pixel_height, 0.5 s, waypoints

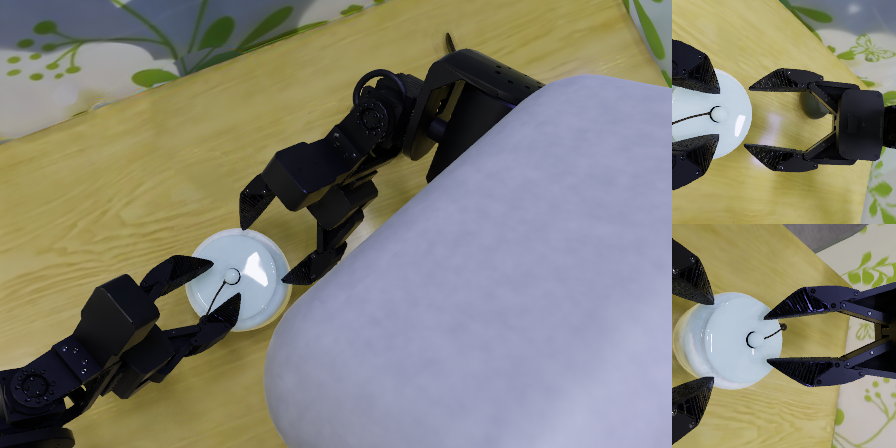R -82 770 92, -56 70 -44, -62 0 79, 72. L -129 738 54, 52 71 48, 67 0 -74, 41. Camera 879, 0 99 16, 100 0 0

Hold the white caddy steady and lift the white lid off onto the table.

R261258104500500500501 L226279135500500499499
